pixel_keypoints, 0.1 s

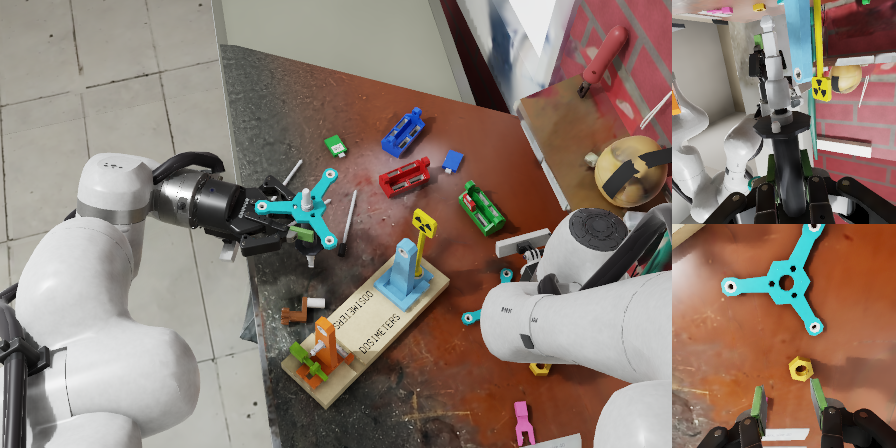R 305 181 1201, 0 52 86, 93 -31 19, 46. L -40 5 1150, 96 23 -14, 27 -82 50, 23. Camera 1208, 0 -51 -86

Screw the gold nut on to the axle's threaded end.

R721636509683698507721671510 L397477500475497495471514505
